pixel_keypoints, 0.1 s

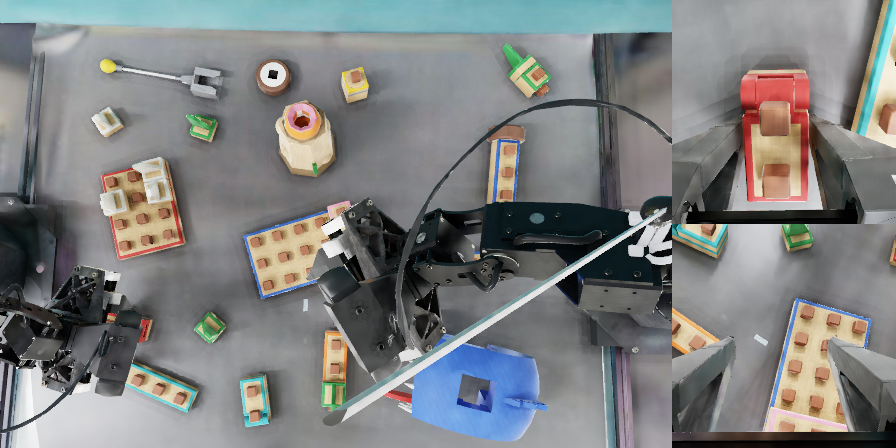R -3 77 523, -63 31 71, -50 -86 -6, 50. L -301 144 690, 24 17 96, -21 97 -12, 31. Camera 721, 0 -12 -99

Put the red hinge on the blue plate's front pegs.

R587565490518645493487566495 L217657483283663489287642483
